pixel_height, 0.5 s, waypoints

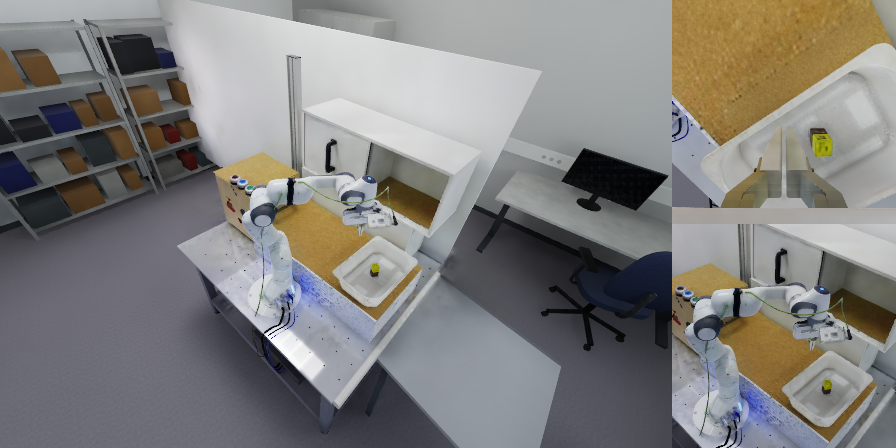R 185 1020 1108, -1 100 1, 97 1 22, 3. Camera 1257, 4 66 75, 100 -6 0

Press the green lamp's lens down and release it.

R329209279512499501499
